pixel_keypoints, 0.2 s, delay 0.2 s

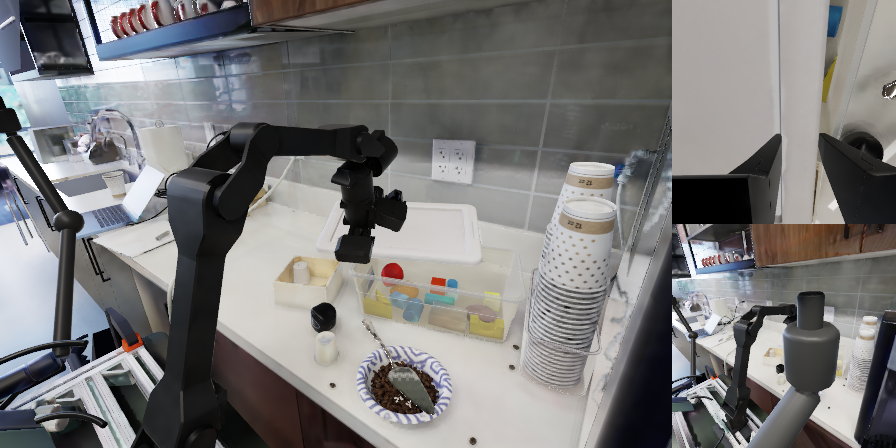R 57 46 698, 14 71 69, -23 70 -68, 22. Camera 493, -6 -92 -40

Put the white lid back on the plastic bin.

R550488449557553438555564458
